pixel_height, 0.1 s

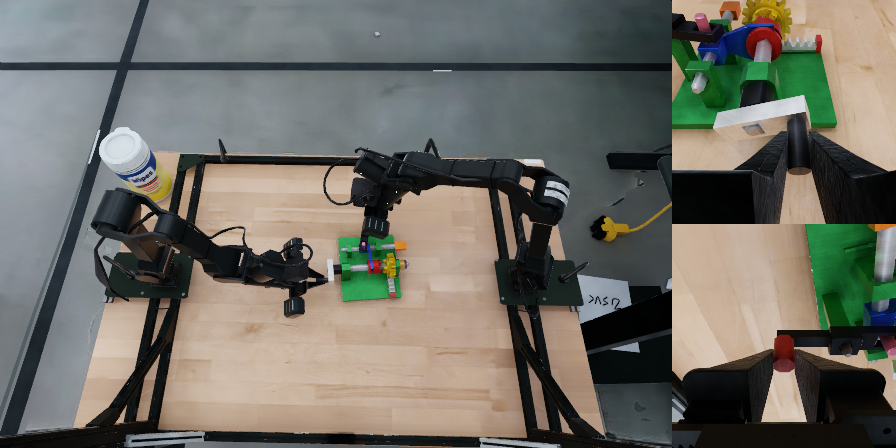R 83 924 446, -33 94 5, -16 0 -99, 16. L -42 955 272, 85 53 6, 6 1 -100, 13. Camera 1021, 0 91 41, 100 0 0

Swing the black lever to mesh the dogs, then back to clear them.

R368212096500500500496 L320279070499499500495
